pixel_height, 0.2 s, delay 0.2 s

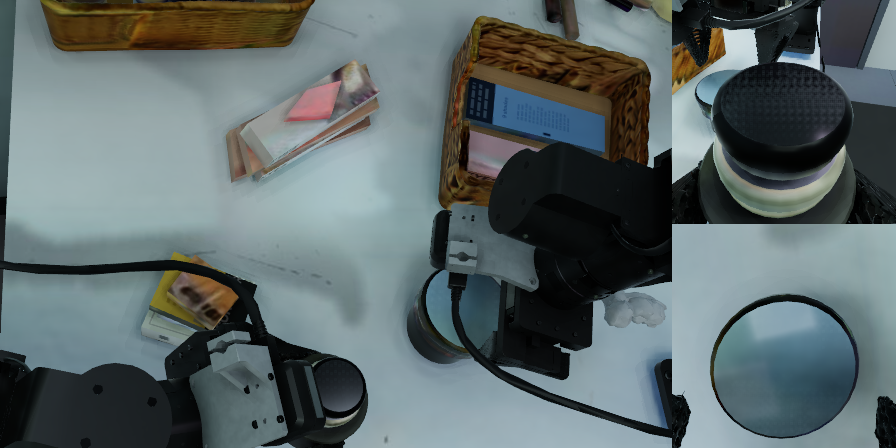R 288 642 227, -18 98 3, 16 0 99, 93. L 123 583 124, 93 29 24, 25 0 -97, 61. Camera 733, 21 89 40, 97 -23 0

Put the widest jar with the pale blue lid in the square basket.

R473309066499500503501 L314403150500500500495
